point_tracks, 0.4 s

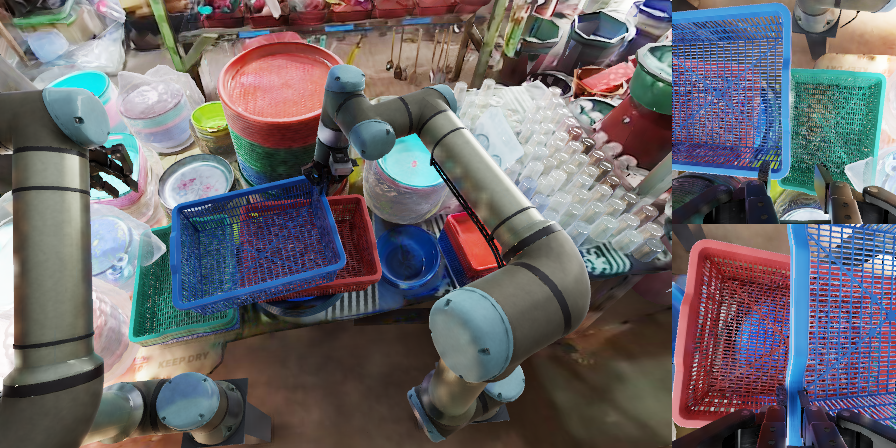R -34 -88 920, -18 62 76, -95 10 -31, 11. L -439 -74 728, 23 50 83, -94 34 5, 39. Camera 1702, -2 -57 -82
0: (330.8, 154.6, 0.828)
1: (328.5, 189.8, 0.924)
2: (317.2, 190.6, 0.915)
10: (73.6, 148.5, 0.628)
11: (109.9, 193.3, 0.730)
12: (136.1, 183.2, 0.727)

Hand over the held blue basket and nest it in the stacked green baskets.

0: (330.9, 154.6, 0.828)
1: (326.6, 190.0, 0.923)
2: (319.3, 190.5, 0.916)
10: (112.8, 179.7, 0.700)
11: (139.6, 215.3, 0.803)
12: (164.0, 206.4, 0.802)
